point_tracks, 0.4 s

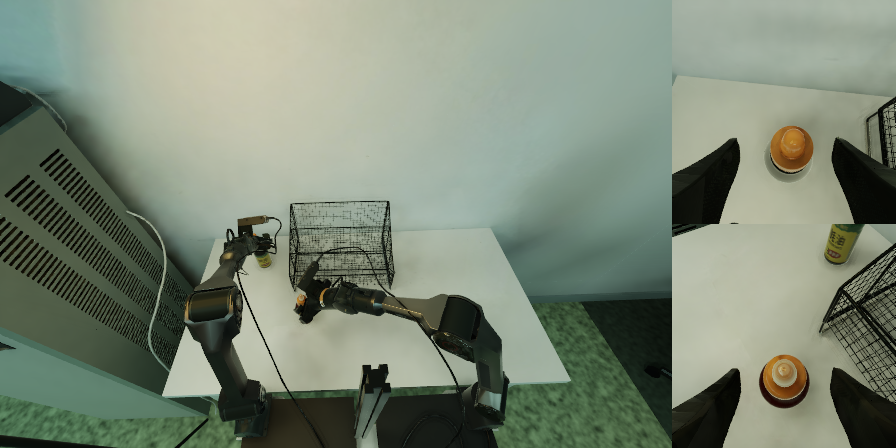R -98 237 858, -56 26 78, 48 -67 57, 69. L -291 65 1004, -8 -1 100, 99 -12 8, 70. Camera 930, -3 -67 -75
0: (324.9, 298.9, 0.764)
1: (296.1, 313.2, 0.832)
2: (311.9, 289.4, 0.883)
10: (247.4, 244.7, 0.885)
11: (268.0, 240.4, 1.008)
12: (242.6, 243.4, 1.001)

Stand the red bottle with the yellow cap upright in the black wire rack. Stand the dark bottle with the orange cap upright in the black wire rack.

0: (323.2, 298.7, 0.769)
1: (294.2, 312.3, 0.838)
2: (310.0, 289.0, 0.888)
10: (248.4, 244.5, 0.892)
11: (268.9, 240.1, 1.015)
12: (243.9, 243.0, 1.009)
